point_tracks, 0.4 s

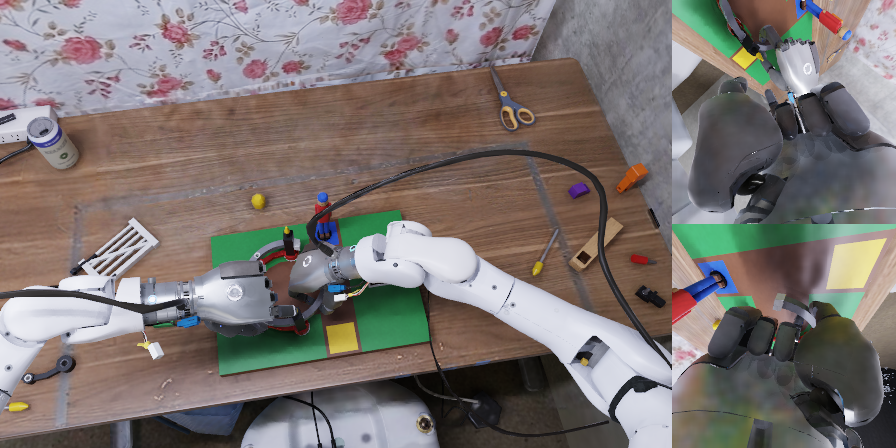R -35 154 1004, 18 48 86, 79 44 -42, 10, tips -63 -155 222, -61 -174 224, -24 -140 128, -9 -151 127, 10 -155 115. L -100 151 855, 22 22 95, 84 -53 -7, 32, tips -68 152 208, -67 193 209, -31 151 116, -11 156 108, 6 158 101. Camera 1037, 0 -45 -89
0: (302.4, 280.9, 0.901)
1: (311.3, 301.8, 1.010)
2: (323.8, 309.9, 0.998)
3: (-0.063, -0.155, 0.222)
4: (-0.061, -0.174, 0.224)
5: (-0.024, -0.140, 0.128)
6: (-0.009, -0.151, 0.127)
7: (0.010, -0.155, 0.115)
10: (245.1, 313.5, 0.741)
11: (287.2, 310.0, 0.853)
12: (260.4, 326.7, 0.856)
13: (-0.068, 0.152, 0.208)
14: (-0.067, 0.193, 0.209)
15: (-0.031, 0.151, 0.116)
16: (-0.011, 0.156, 0.108)
17: (0.006, 0.158, 0.101)

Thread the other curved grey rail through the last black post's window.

0: (296.0, 287.2, 0.896)
1: (306.2, 309.3, 1.003)
2: (314.6, 318.4, 0.991)
3: (-0.063, -0.154, 0.222)
10: (245.1, 313.4, 0.741)
11: (287.4, 309.7, 0.853)
12: (260.1, 326.8, 0.856)
14: (-0.066, 0.192, 0.209)
